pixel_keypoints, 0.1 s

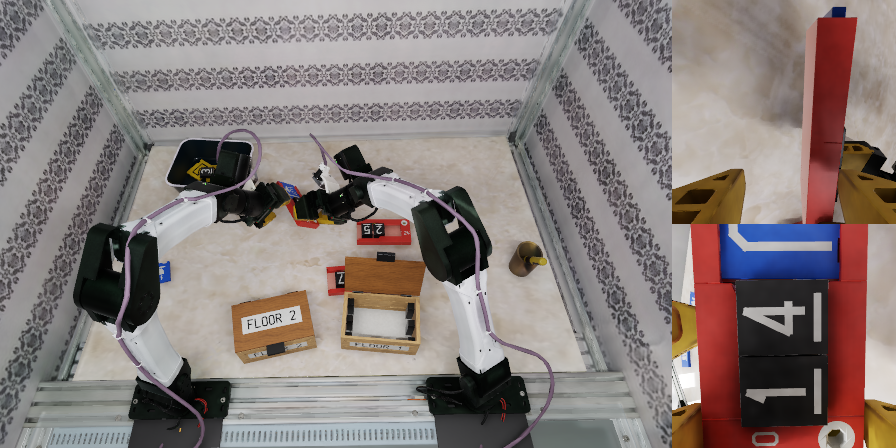R -69 -15 990, -77 35 53, 59 10 80, 70. L -139 -39 977, 50 6 86, 67 -65 -35, 44. Camera 893, -3 -56 -83

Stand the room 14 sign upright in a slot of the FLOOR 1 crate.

R510463500462488505483494496 L413462503455453500440479503
